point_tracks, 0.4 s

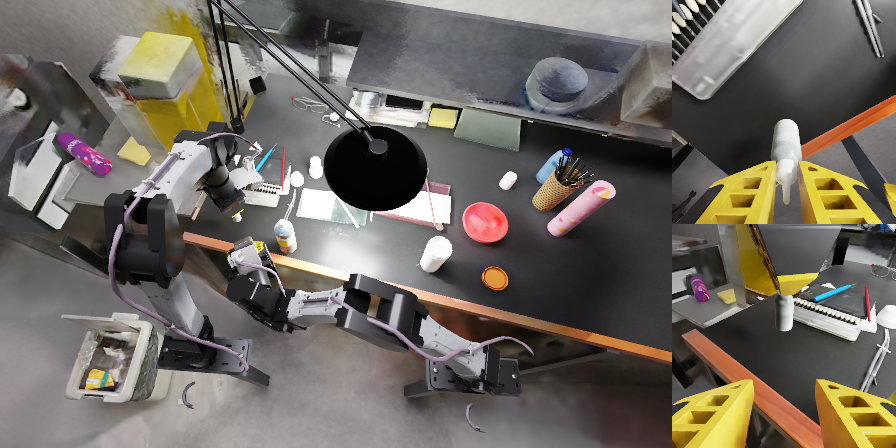R -222 63 905, -37 -69 62, 92 -37 13, 39. L -266 -43 930, 1 47 89, 66 66 -35, 13. Camera 908, 0 -46 -89
0: (258.4, 287.9, 0.830)
1: (235.9, 253.9, 0.901)
2: (258.2, 245.0, 0.909)
10: (218.2, 180.6, 0.824)
11: (235.6, 211.6, 0.924)
12: (228.5, 203.3, 0.936)

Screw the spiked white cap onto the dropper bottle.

0: (302.7, 307.2, 0.783)
1: (283.9, 270.6, 0.872)
2: (308.3, 267.4, 0.882)
10: (219.9, 181.4, 0.829)
11: (234.5, 210.8, 0.931)
12: (230.1, 205.8, 0.938)
